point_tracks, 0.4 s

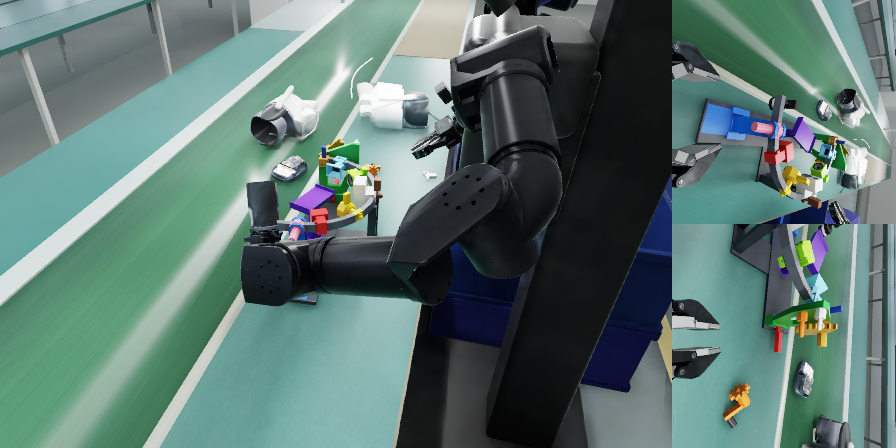R 231 -205 1403, -79 49 36, 2 -56 83, 18. L -116 55 946, -4 -2 100, 100 -7 4, 64. Camera 788, 0 -82 -57
0: (455.4, 127.6, 1.361)
1: (418.7, 154.5, 1.387)
2: (417.2, 148.5, 1.419)
10: (269.2, 259.0, 0.826)
11: (296.9, 251.5, 0.948)
12: (252.8, 254.8, 0.944)

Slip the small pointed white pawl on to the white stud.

0: (477.1, 141.0, 1.467)
1: (441.5, 163.9, 1.489)
2: (439.3, 157.8, 1.521)
10: (269.0, 258.9, 0.826)
11: (296.7, 251.5, 0.947)
12: (252.7, 254.7, 0.944)
